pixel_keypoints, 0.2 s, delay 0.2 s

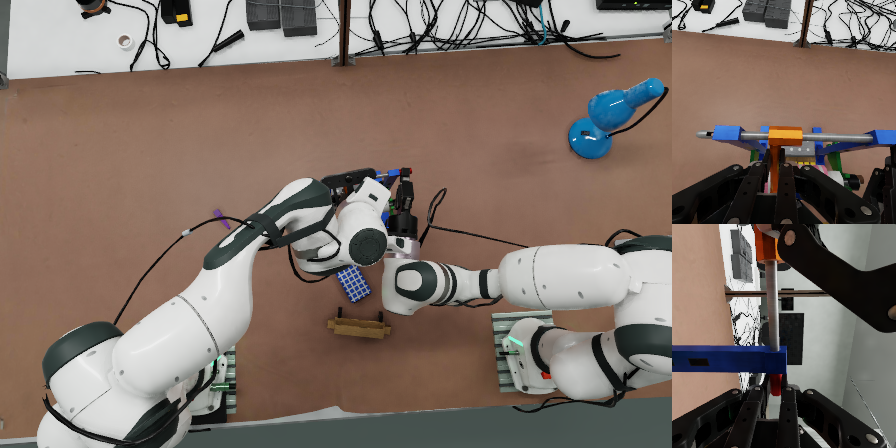R 180 -131 947, 7 -98 16, 1 -16 -99, 16. L 29 -81 952, -8 -36 93, 98 -18 1, 14. Camera 1203, 0 -14 -99

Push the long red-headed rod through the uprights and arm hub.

R567492500567428506571420493 L517476498522451498501457498
